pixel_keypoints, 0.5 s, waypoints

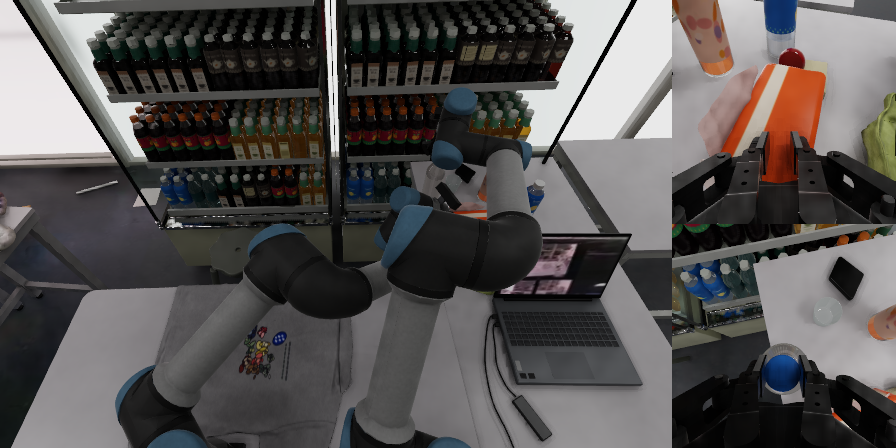R 336 -215 1139, 9 31 95, 98 14 -14, 28. L 397 -11 1147, 75 20 64, 32 73 -61, 20. Camera 987, -2 -64 -77

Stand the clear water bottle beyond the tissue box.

R622367484610397484617398487 L599485505623506503615490508
